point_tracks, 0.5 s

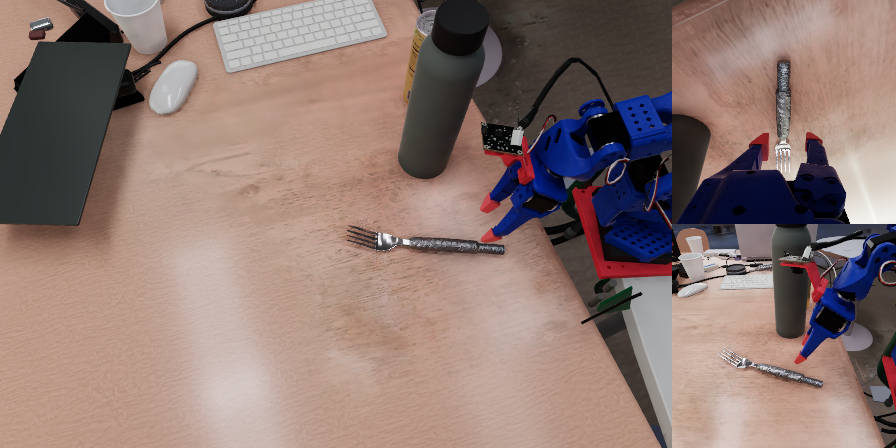R 186 -10 590, -44 46 77, -6 84 -53, 31. Camera 605, 0 -45 -89
0: (574.8, 160.0, 0.498)
1: (490.3, 198.5, 0.604)
2: (495.0, 234.2, 0.577)

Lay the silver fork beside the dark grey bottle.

done
